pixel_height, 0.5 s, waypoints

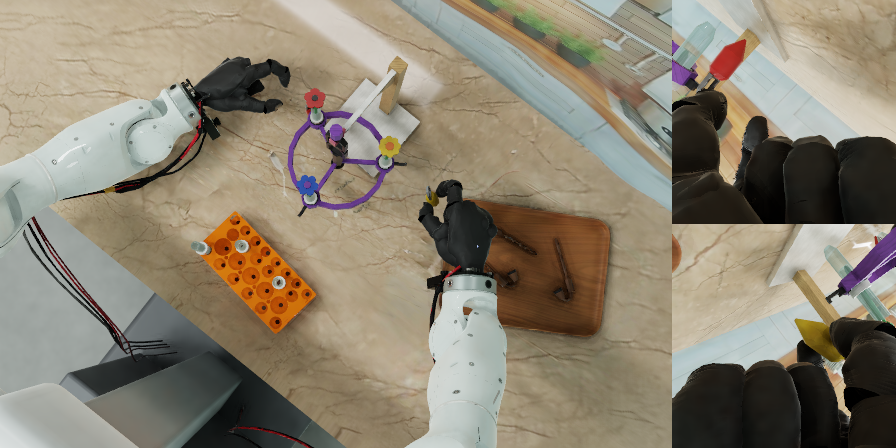R 162 1146 165, -67 44 60, -67 -2 -74, 16, tips -24 -120 186, -7 -147 195, -24 -119 109, -11 -114 98, 0 -120 88. L -89 1201 356, 90 26 -34, 34 4 94, 23, tips -40 137 199, -31 160 193, -32 128 106, -16 126 95, -5 130 83. Camera 1292, 0 99 11, 100 0 0

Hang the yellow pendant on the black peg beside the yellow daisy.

R425180106507507507484t500500500i500500500 L282093091500500500502t500500500i500500500
